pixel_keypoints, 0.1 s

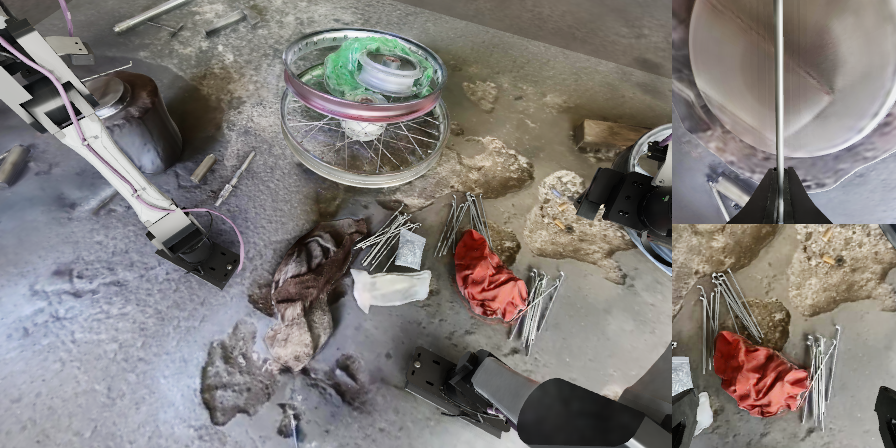R 408 -14 455, 21 2 98, 90 40 -20, 90. L -605 -303 693, -8 32 94, 59 78 -22, 2. Camera 714, 0 -44 -90

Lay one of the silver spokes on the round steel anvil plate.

R849478500 L190241530238309528236302526
